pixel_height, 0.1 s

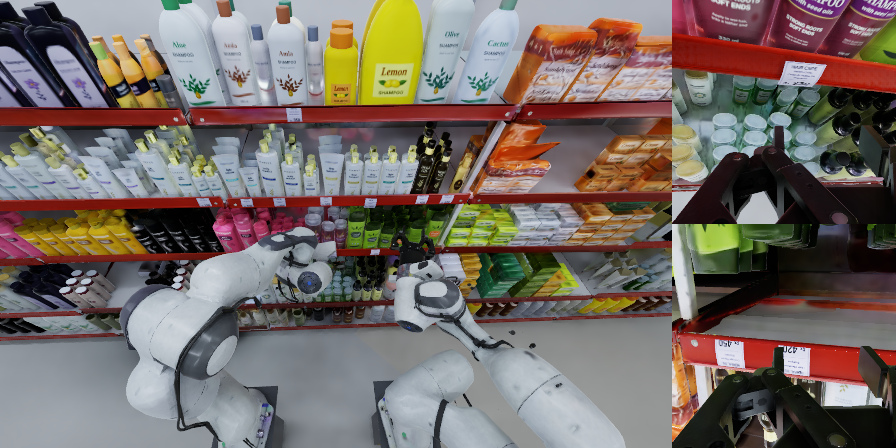R 275 695 588, 23 0 97, -97 0 23, 60. L -8 928 595, 17 74 65, 97 -25 2, 61. Camera 1276, 1 75 66, 100 -1 0

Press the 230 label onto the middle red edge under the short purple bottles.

R413230581500500500501 L331268353501500501499
